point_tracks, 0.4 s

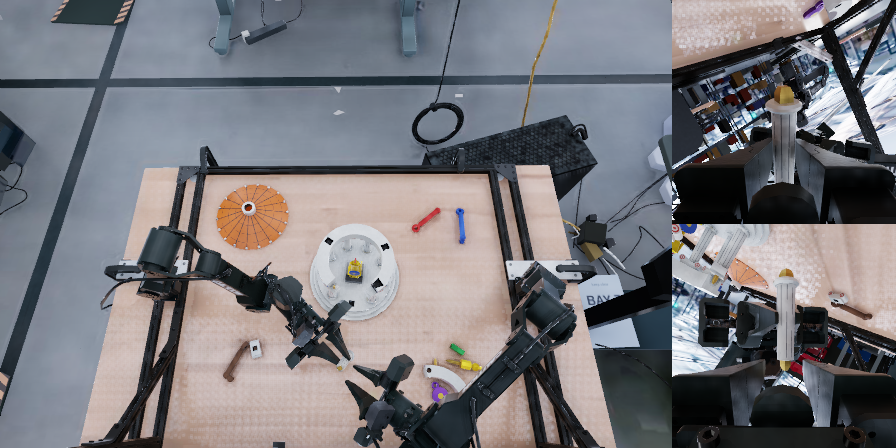R 39 306 808, -74 -40 54, -41 91 11, 32. L 15 289 863, 71 68 -18, 66 -73 -17, 18. Camera 1040, -2 -41 -91
0: (404.9, 416.4, 0.743)
1: (360.7, 365.6, 0.806)
2: (349.9, 388.0, 0.811)
10: (303.9, 318.6, 0.885)
11: (348.8, 353.0, 0.860)
12: (337.3, 364.9, 0.867)

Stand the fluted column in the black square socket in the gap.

0: (401.3, 408.7, 0.752)
1: (355.7, 361.8, 0.815)
2: (346.8, 384.1, 0.821)
10: (303.9, 318.5, 0.885)
11: (346.1, 355.8, 0.862)
12: (340.0, 362.1, 0.865)
